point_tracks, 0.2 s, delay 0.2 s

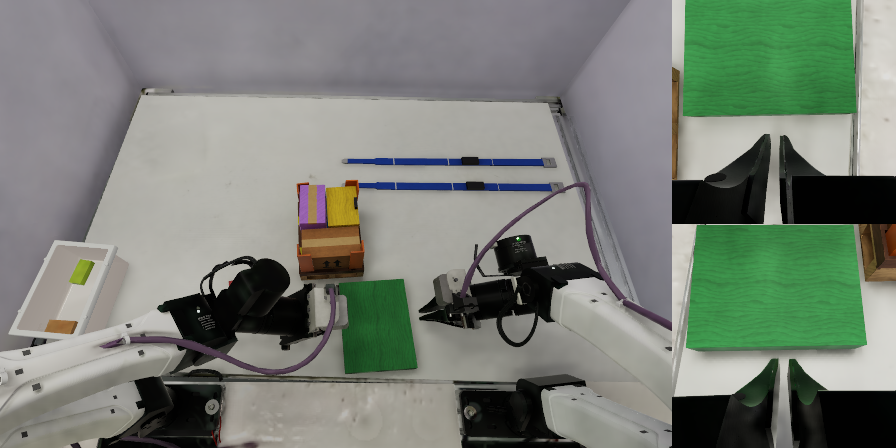R 164 164 643, -87 26 43, -7 -91 42, 8. L -16 181 626, 81 23 54, 6 89 -46, 6. Camera 706, -1 -45 -89
0: (495.7, 303.0, 0.591)
1: (427.3, 321.8, 0.637)
2: (424.7, 306.4, 0.648)
10: (264.7, 320.2, 0.561)
11: (327.1, 333.3, 0.620)
12: (326.4, 318.5, 0.632)

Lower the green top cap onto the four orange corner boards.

0: (496.1, 307.0, 0.591)
1: (428.1, 326.7, 0.636)
2: (425.4, 311.5, 0.649)
10: (268.0, 321.4, 0.573)
11: (329.1, 332.9, 0.633)
12: (328.2, 318.3, 0.644)
